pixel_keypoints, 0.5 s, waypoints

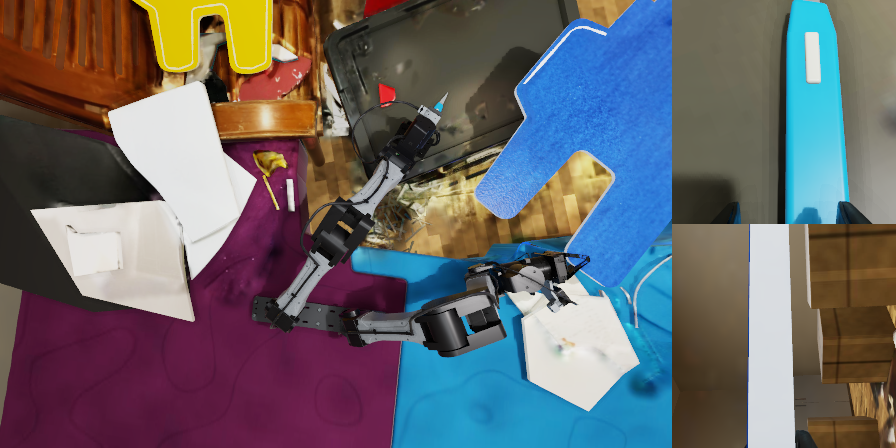R 591 87 775, 97 -22 -8, 9 1 100, 10. L 250 -282 965, 41 -57 71, 85 52 -7, 32. Camera 951, -5 -6 -100

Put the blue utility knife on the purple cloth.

R693569499746555507741553494 L578379483599359476581343477
